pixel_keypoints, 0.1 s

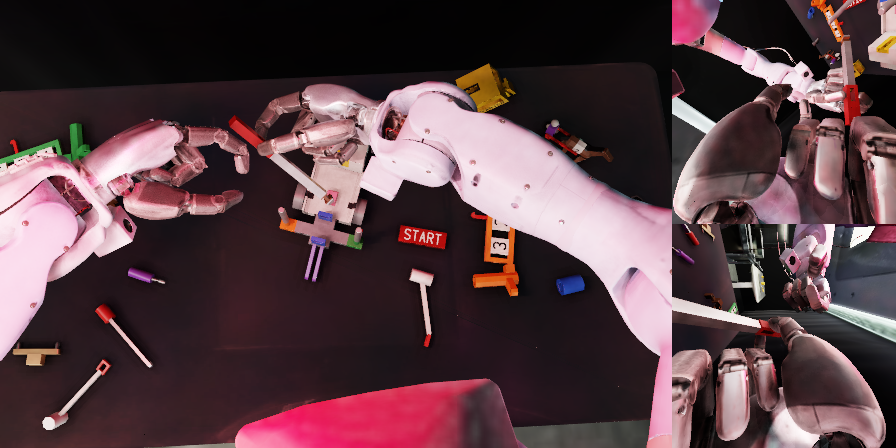R -94 -102 742, -89 45 3, 23 51 -83, 15, tips -48 -77 196, -45 -99 196, -28 -75 101, -8 -76 93, 11 -84 84. L -110 -48 666, 86 28 42, 17 -94 28, 22, tips -47 79 194, -45 109 193, -28 79 97, -7 80 91, 12 87 82. Camera 946, 0 -20 -98

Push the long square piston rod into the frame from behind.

R512319500430385492431393508t500500500 L302389470412418485402475485t500499500i500501500m500500500r500500500
